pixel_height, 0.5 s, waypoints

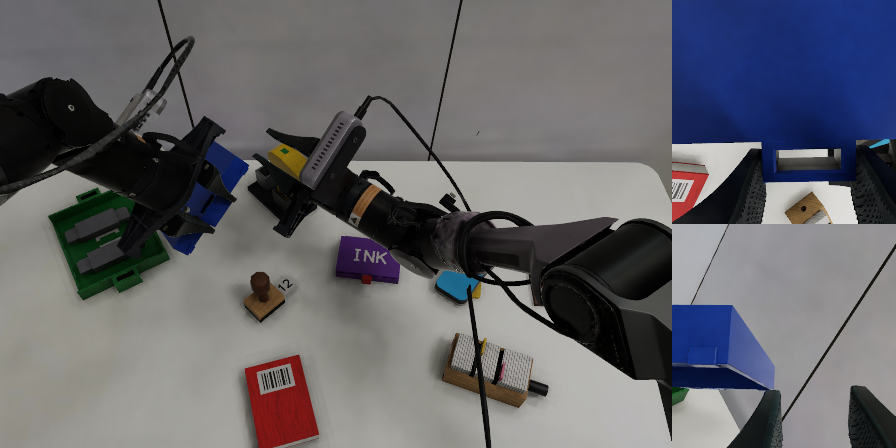R -82 490 479, -82 -13 55, 53 -53 66, 28. L -143 496 388, 43 86 27, 56 -49 67, 36. Camera 688, 0 80 59, 100 0 0

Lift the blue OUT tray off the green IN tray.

R263151201504505500499 L223198219504503492464
